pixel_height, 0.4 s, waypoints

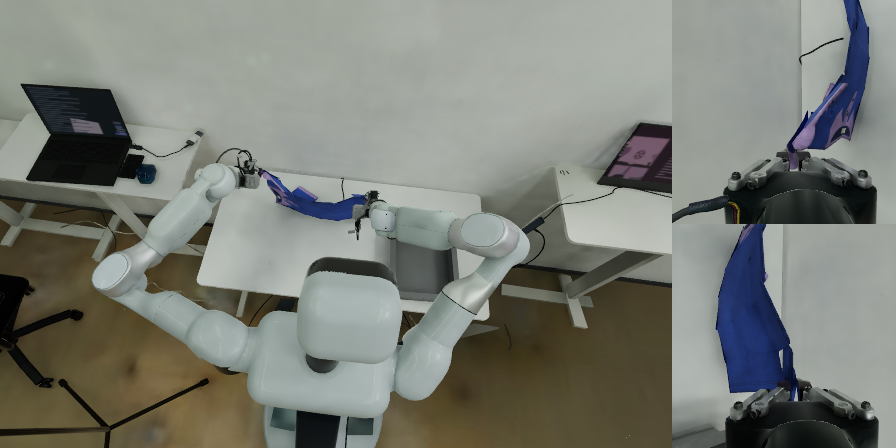R 140 1157 736, -12 69 71, 8 -70 71, 12. L -242 1089 793, 26 73 64, -9 67 -73, 10. Camera 1466, 2 88 47, 100 -2 0

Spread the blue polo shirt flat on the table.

R365213267497500500488 L260190339498502497490
